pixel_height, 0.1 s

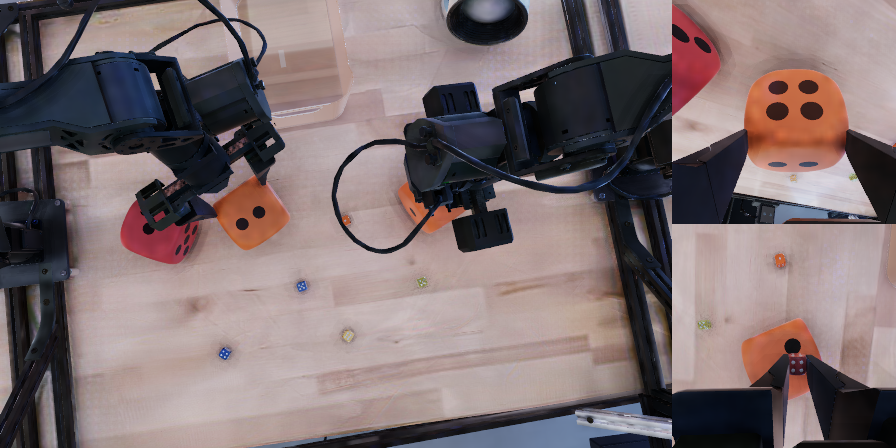R 127 578 105, -24 97 -5, -21 0 98, 13. L -137 597 89, 20 95 -25, 83 -3 56, 69. Camera 703, -1 100 9, 100 1 0

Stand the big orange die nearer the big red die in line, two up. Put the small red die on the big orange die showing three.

R439181126500500500487 L241199089478495489460
